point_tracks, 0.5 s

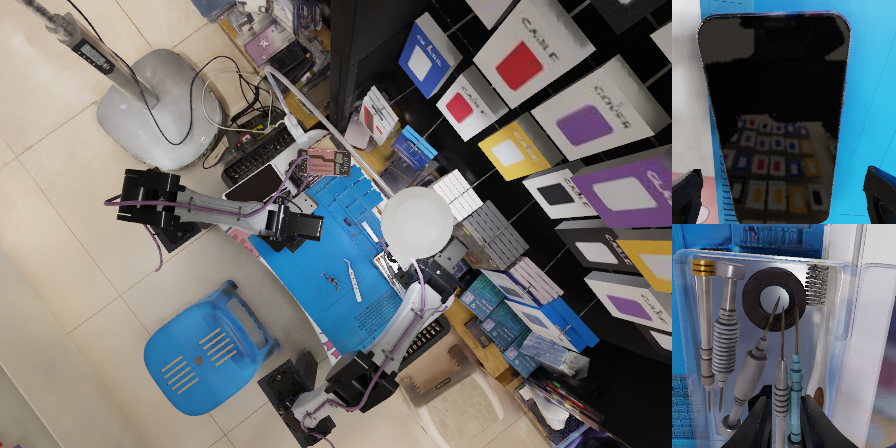R 188 110 1125, -6 -1 100, 76 -65 3, 13. L -129 5 1154, -1 6 100, 72 70 -3, 81. Camera 1195, 0 -5 -100
0: (422.8, 274.0, 1.005)
1: (405.8, 272.4, 1.124)
2: (415.9, 263.7, 1.125)
10: (280.5, 223.4, 1.034)
11: (299.9, 239.8, 1.152)
12: (272.0, 212.4, 1.155)

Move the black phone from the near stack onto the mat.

0: (422.8, 274.1, 1.005)
1: (405.9, 272.4, 1.124)
2: (415.9, 263.7, 1.125)
10: (282.0, 223.9, 1.055)
11: (301.1, 239.8, 1.173)
12: (272.7, 213.1, 1.176)
